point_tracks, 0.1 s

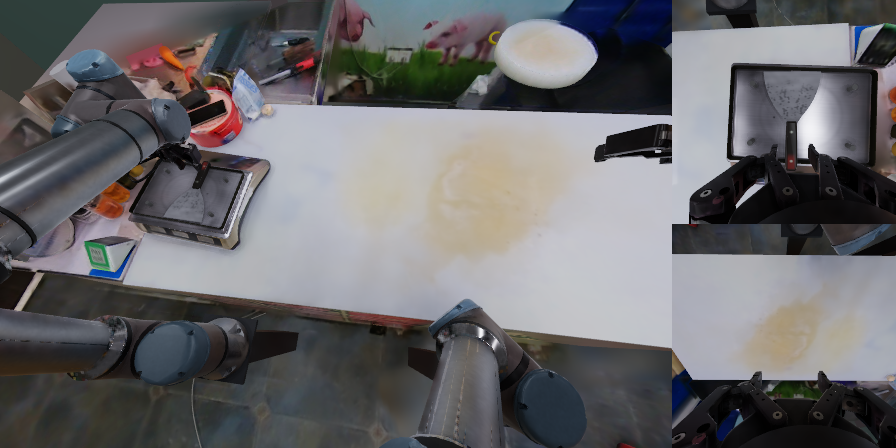R 452 -106 384, 10 -8 99, -99 -8 10, 88. L -441 -175 751, 7 39 92, -98 -13 13, 51. Camera 752, -7 -40 -91
0: (748.1, 133.5, 0.265)
1: (667.5, 156.9, 0.379)
2: (590.4, 153.4, 0.389)
10: (161.7, 137.8, 0.641)
11: (179.5, 164.9, 0.755)
12: (200.7, 167.2, 0.746)

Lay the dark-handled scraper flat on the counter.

10: (162.5, 138.8, 0.644)
11: (180.1, 165.7, 0.759)
12: (201.1, 168.0, 0.750)
